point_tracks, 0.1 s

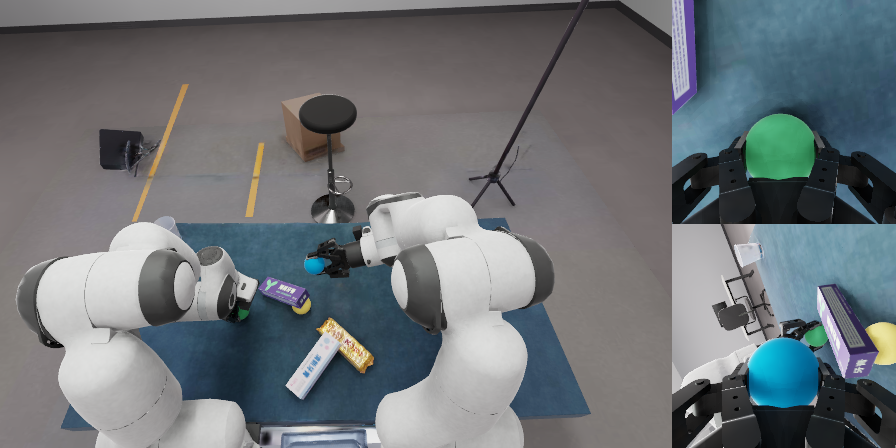R -62 120 1023, -93 25 26, 35 80 49, 48. L -312 281 1113, 2 62 79, -22 77 -60, 49. Camera 1069, -3 -62 -79
0: (353.1, 255.1, 0.991)
1: (310.9, 255.5, 1.006)
2: (319.5, 272.3, 1.039)
10: (230.6, 293.2, 1.019)
11: (236.1, 320.0, 1.092)
12: (244.3, 300.4, 1.134)

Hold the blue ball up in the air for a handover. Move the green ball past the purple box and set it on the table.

0: (353.1, 255.9, 0.990)
1: (313.5, 261.4, 1.016)
2: (317.0, 268.3, 1.029)
10: (229.4, 293.5, 1.018)
11: (237.5, 314.5, 1.104)
12: (241.1, 306.3, 1.121)
